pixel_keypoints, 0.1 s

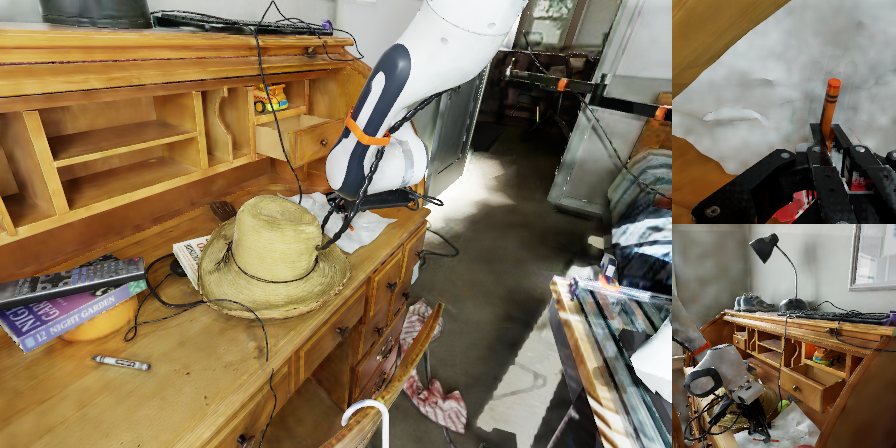R 28 -17 883, -17 60 78, -96 9 -27, 7. Camera 439, 6 -88 -48

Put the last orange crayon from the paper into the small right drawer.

R526384461515437468508437469
